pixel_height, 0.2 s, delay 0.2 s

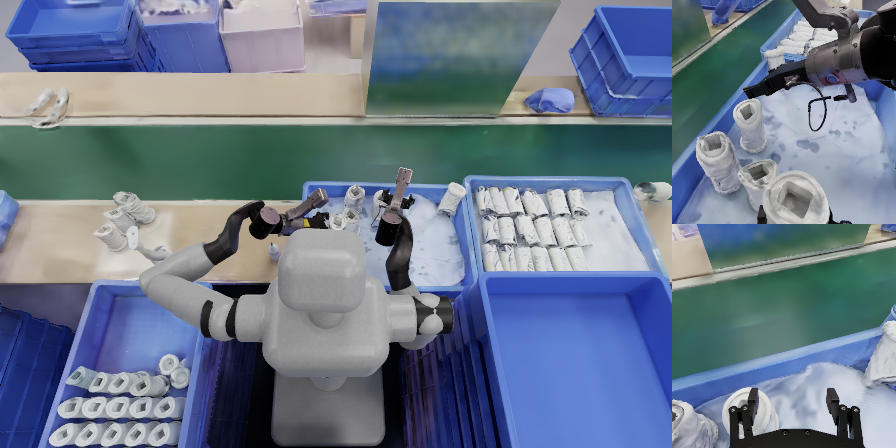R 225 1053 669, 27 53 80, 95 -1 -32, 69. L 6 1043 541, 77 58 27, 33 0 -94, 57. Camera 1237, 1 88 47, 100 -1 0

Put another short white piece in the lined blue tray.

R399195184500500500501 L351240148499502499459
